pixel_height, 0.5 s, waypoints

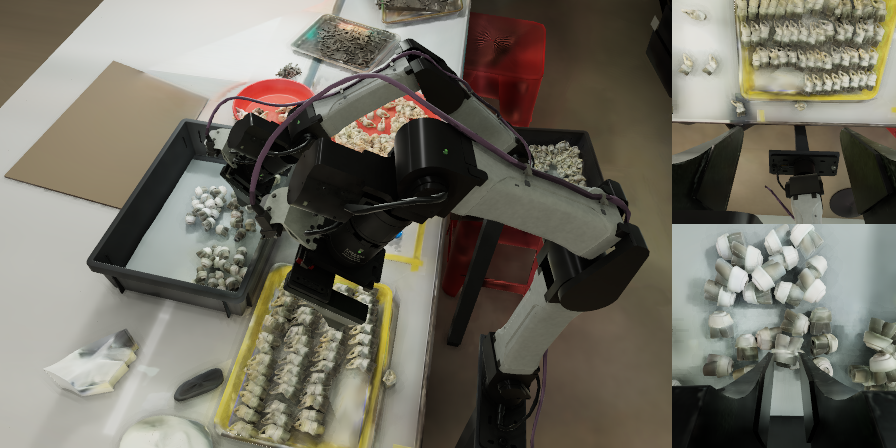R -205 840 770, -69 70 19, 24 -3 97, 22. L -1 587 375, -46 88 9, 20 1 98, 87. Camera 908, -1 77 64, 100 1 0

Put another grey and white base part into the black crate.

R237198062499500504489 L340290321
